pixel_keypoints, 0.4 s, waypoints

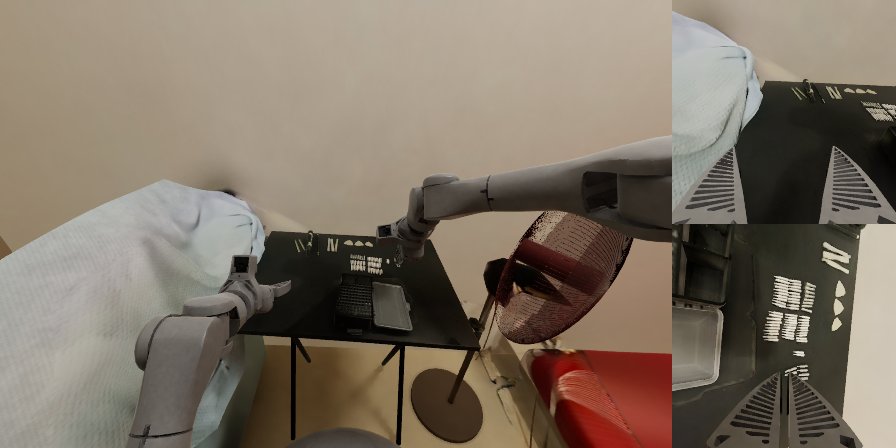R 204 116 876, 1 48 88, 2 -88 48, 7. L -192 166 740, 0 4 100, 100 0 0, 119. Base. Camera 598, 0 -86 -50

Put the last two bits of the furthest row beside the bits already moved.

R549536374544585353544578355 L417604500455590500405590500 B500500500
